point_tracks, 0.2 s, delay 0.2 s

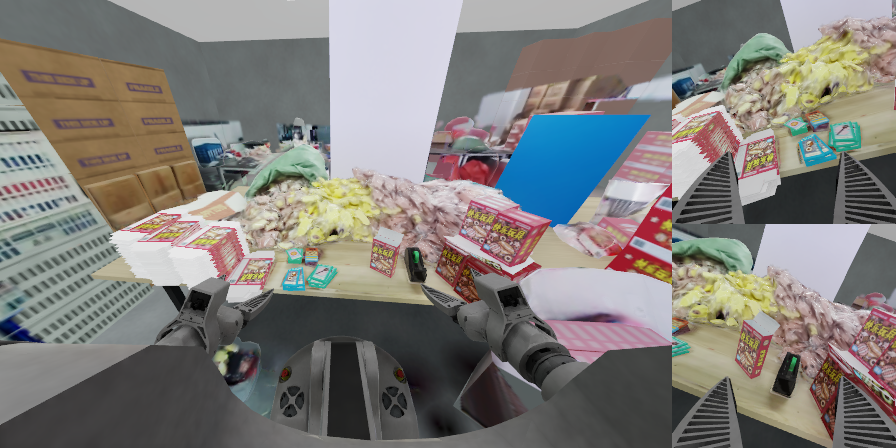R 290 147 495, 2 -18 98, 95 -31 -7, 119. L -232 162 501, 1 -15 99, 95 30 4, 119. Base. Camera 599, 0 -87 -50
0: (482.3, 309.8, 0.377)
1: (421.9, 288.7, 0.501)
2: (475.3, 273.2, 0.490)
10: (219.0, 314.4, 0.382)
11: (272.8, 293.7, 0.503)
12: (221.1, 278.6, 0.498)
base: (0.000, 0.000, 0.000)

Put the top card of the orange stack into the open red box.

0: (482.2, 309.7, 0.377)
1: (421.9, 288.6, 0.501)
2: (475.2, 273.2, 0.490)
base: (0.018, -0.009, 0.013)
